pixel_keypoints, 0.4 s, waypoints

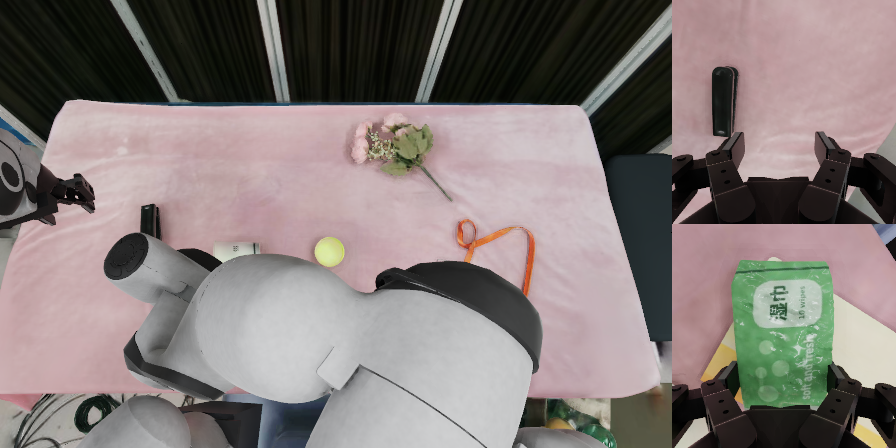R -241 181 816, 12 43 90, -58 76 -28, 71. L -508 -22 747, -5 37 93, -92 33 -18, 62. Camera 868, 0 -36 -93

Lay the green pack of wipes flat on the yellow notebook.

R357603532389614520373642534 L193439500215492501256473499
